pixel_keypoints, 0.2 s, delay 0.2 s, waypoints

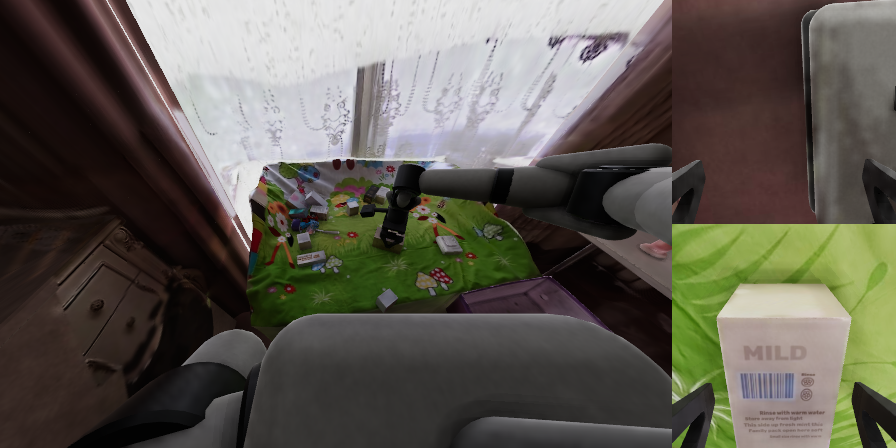R 184 43 634, 1 69 72, 36 -68 64, 77. L -230 559 619, 1 53 85, 100 4 -4, 90. Base. Camera 535, 0 -69 -72

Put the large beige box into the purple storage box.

R562483515551536519555508508 L417770499446755499415752499
